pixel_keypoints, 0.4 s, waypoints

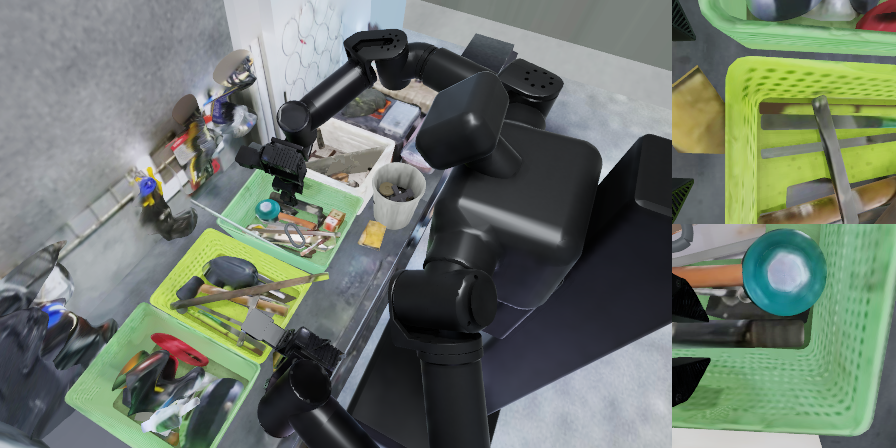R -116 -80 1161, 5 28 96, 36 -90 24, 27. L -122 318 929, -31 37 87, 47 -74 48, 97. Camera 998, 0 -55 -83

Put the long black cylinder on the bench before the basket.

R455446525458480521465455523 L459699500460674498435738502
